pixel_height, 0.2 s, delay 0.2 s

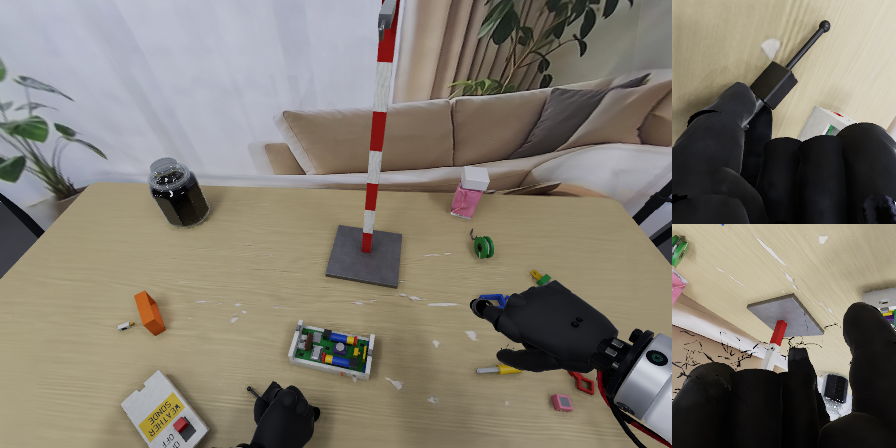R 226 426 181, -40 91 9, 24 20 -95, 41, tips 3 -122 207, 14 -167 199, -4 -128 129, 4 -129 100, 23 -132 101. L -97 616 110, -21 97 14, 52 -1 85, 6, tips -4 155 187, 2 156 177, -21 139 96, -6 135 87, 10 128 81. Camera 621, -1 74 68, 100 1 0

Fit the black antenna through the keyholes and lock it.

R482321198504503515490t503496498i502505497 L282409057497493489494t500500500i500500500
